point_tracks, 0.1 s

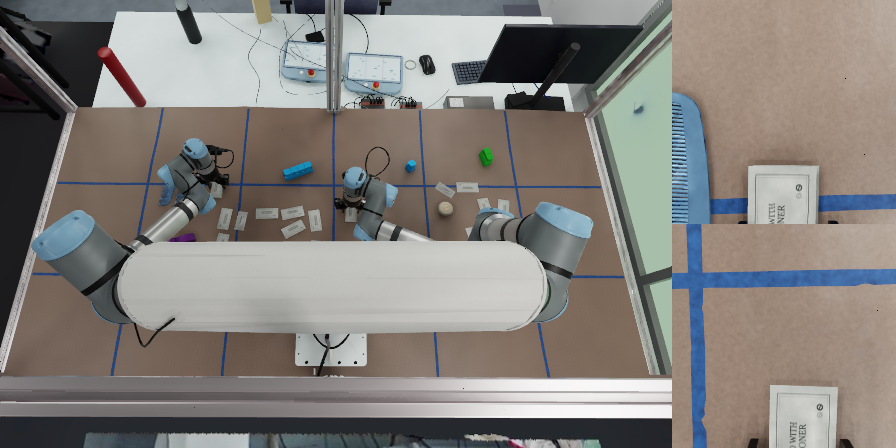R 62 -58 1678, -2 35 94, 100 4 0, 58. L -508 -162 1705, -1 35 94, 100 4 0, 58. Camera 1564, 1 -35 -94
0: (352.2, 198.8, 1.565)
1: (341.4, 210.0, 1.678)
2: (360.0, 210.7, 1.678)
10: (209.4, 173.1, 1.593)
11: (226.5, 186.6, 1.705)
12: (208.4, 185.8, 1.705)

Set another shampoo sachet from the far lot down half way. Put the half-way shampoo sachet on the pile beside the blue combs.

0: (354.5, 194.1, 1.530)
1: (343.4, 205.6, 1.643)
2: (362.2, 206.8, 1.642)
10: (209.0, 170.3, 1.569)
11: (226.3, 184.3, 1.681)
12: (208.0, 183.4, 1.681)
